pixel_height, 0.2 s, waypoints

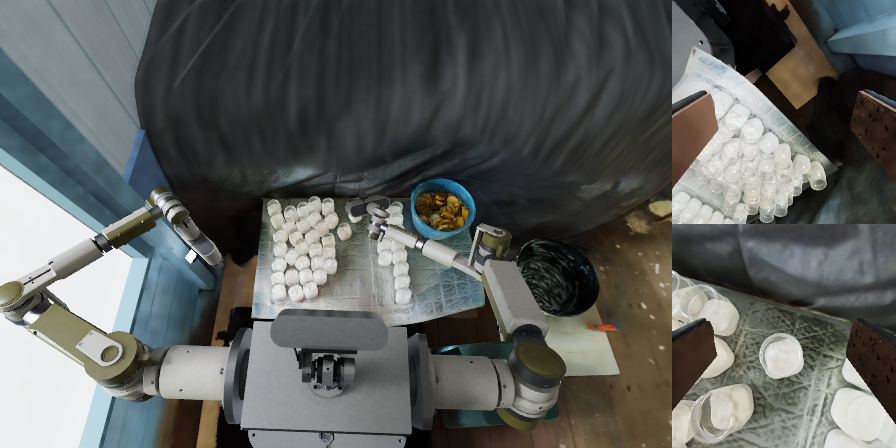R 115 1297 718, -19 79 59, 96 1 30, 84. L -396 1141 415, -2 100 -2, -75 0 66, 84. Camera 1461, 2 90 43, 100 -2 0

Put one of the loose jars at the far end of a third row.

R359203149500499500499 L210257320500500500499
